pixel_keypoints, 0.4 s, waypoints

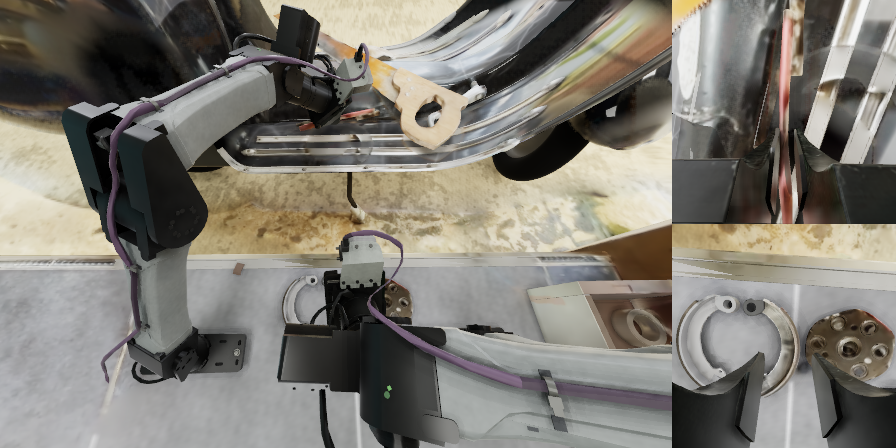R 28 139 423, -7 -27 96, 100 -6 6, 44. L 0 -272 554, 63 -15 76, 27 96 -4, 13. Camera 549, 2 -41 -91

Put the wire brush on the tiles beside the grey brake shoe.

R527679500497608500531604502 L464315485502340485499329484
